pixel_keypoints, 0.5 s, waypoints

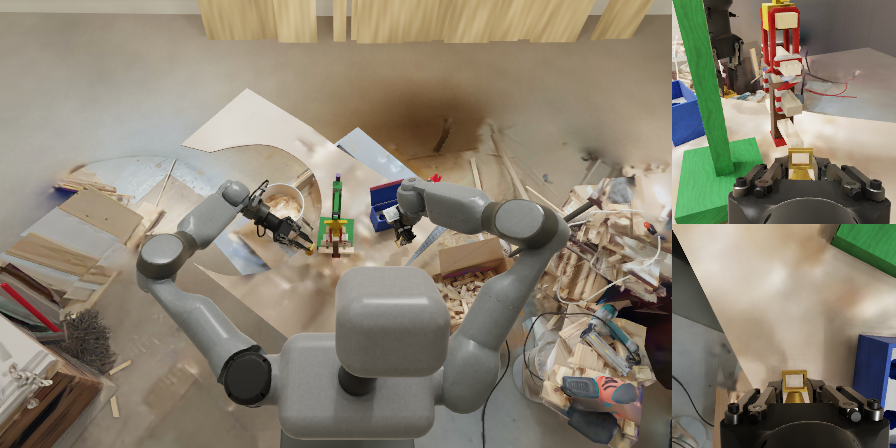R 216 59 1386, 1 46 89, -40 -81 43, 27. L -85 71 1327, 81 53 24, -40 81 -43, 27. Camera 1295, -1 -47 -88

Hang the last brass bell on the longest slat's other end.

R569500502545534478542526470 L442503500473537504475529496
